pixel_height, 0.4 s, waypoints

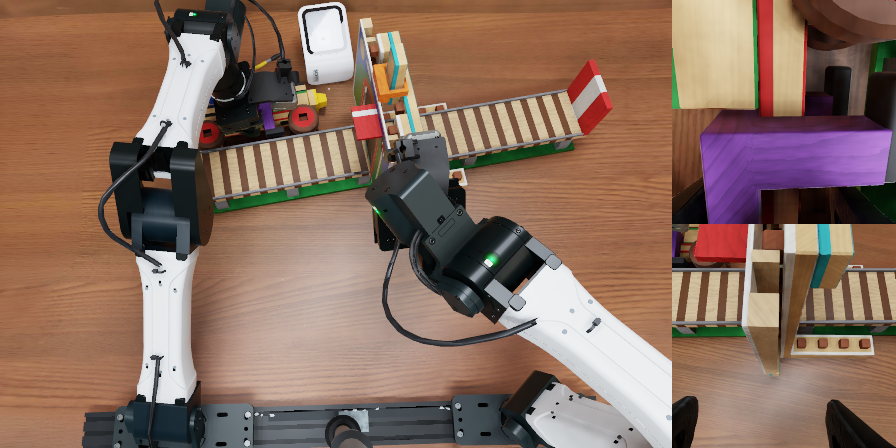R 93 669 261, -12 75 66, 99 2 16, 57. L -140 858 472, 16 99 3, 20 0 -98, 51. Camera 910, 1 95 31, 100 -1 0

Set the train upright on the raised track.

R404194241500500500501 L251120039499501499499
